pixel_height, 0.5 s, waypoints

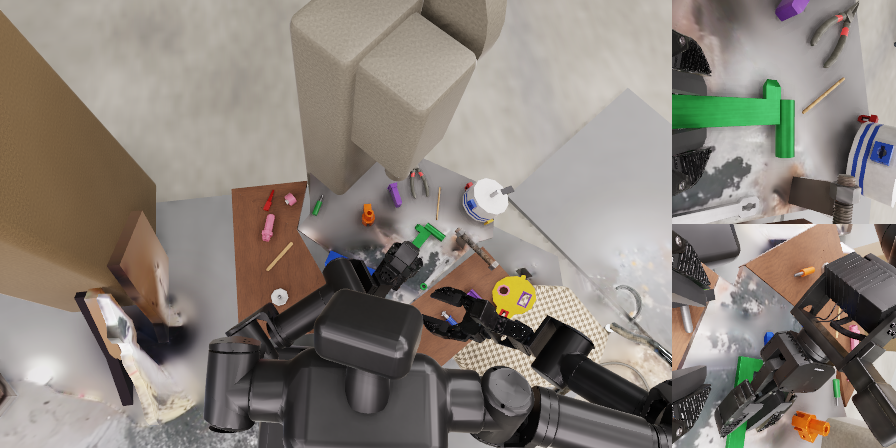R 255 1209 186, -73 57 38, 46 0 89, 52. L 224 1288 350, 47 68 57, 77 0 -64, 28. Camera 1302, 1 95 32, 100 -1 0

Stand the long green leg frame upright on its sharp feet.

R429306093500500500501 L410251044500500500472
